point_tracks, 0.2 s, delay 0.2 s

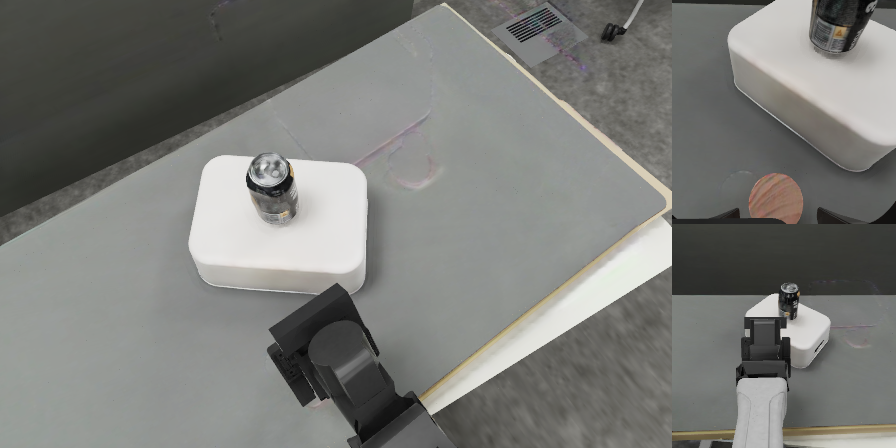R -25 176 664, -44 -28 85, 81 -52 25, 68. Camera 759, -1 -42 -91
0: (360.0, 400.9, 0.562)
1: (292.2, 368.5, 0.653)
2: (343.9, 331.5, 0.675)

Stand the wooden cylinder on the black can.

0: (353.7, 392.3, 0.576)
1: (286.8, 364.0, 0.666)
2: (337.6, 325.9, 0.689)
